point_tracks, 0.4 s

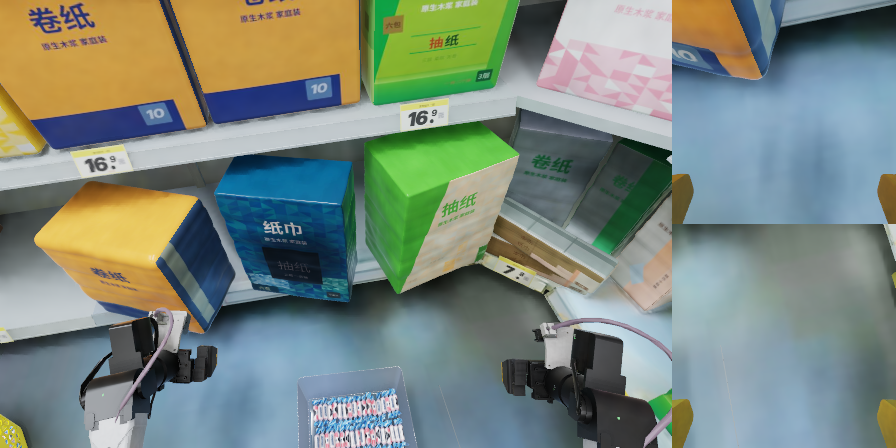R 389 281 740, 7 12 99, 100 -1 -7, 94. L -319 275 816, 6 8 99, 100 0 -6, 94. Camera 936, -6 -64 -76
0: (572.5, 389.8, 0.621)
1: (508.4, 369.9, 0.744)
2: (569.9, 371.1, 0.736)
10: (155.3, 370.5, 0.697)
11: (211.5, 354.4, 0.813)
12: (159.0, 353.3, 0.820)

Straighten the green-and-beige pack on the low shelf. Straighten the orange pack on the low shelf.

0: (512.5, 380.7, 0.703)
1: (459.8, 347.4, 0.820)
2: (513.4, 344.7, 0.820)
10: (146.2, 416.1, 0.753)
11: (192.4, 366.4, 0.862)
12: (141.2, 372.1, 0.860)
